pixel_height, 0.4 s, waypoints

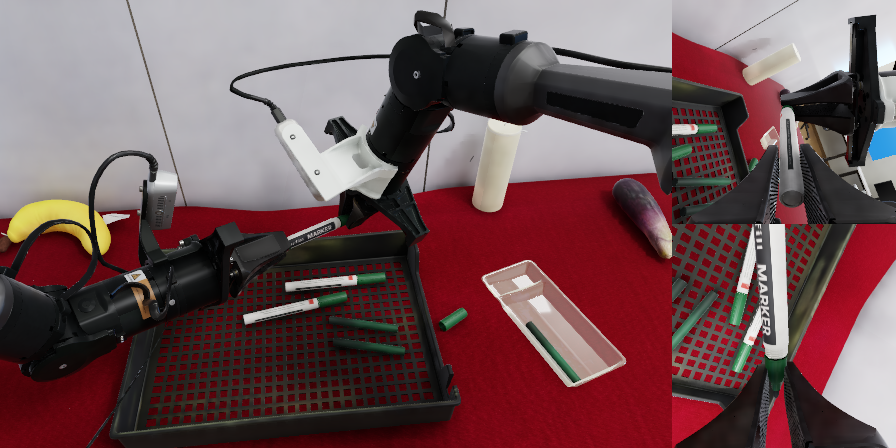R 8 409 449, -31 92 22, -52 -36 77, 9. L -77 399 389, 79 16 59, 37 -89 -26, 13. Camera 570, -2 69 73, 100 3 0

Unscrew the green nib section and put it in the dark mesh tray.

R364212158500500500491 L274248171498500499487
